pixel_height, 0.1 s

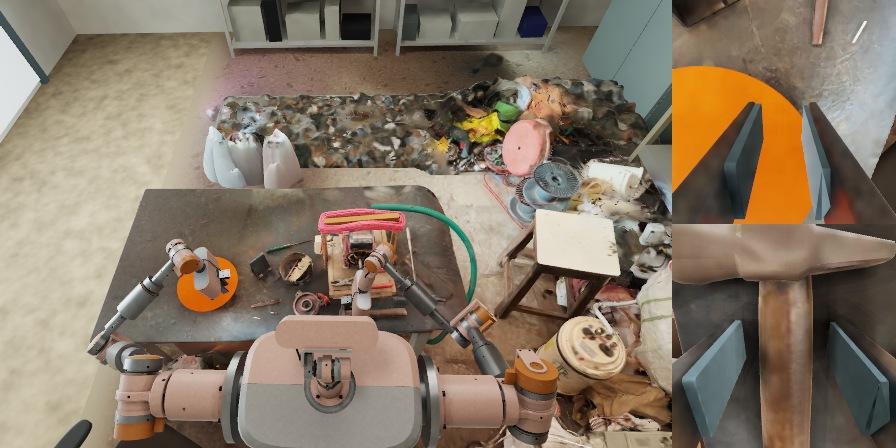R 25 1324 536, -18 98 -11, 2 12 99, 43. L -414 1223 590, 20 98 5, 24 0 -97, 20. Camera 1345, -2 82 57, 100 3 0

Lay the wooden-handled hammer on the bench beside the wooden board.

R354313021500500500499 L224287122500500500499
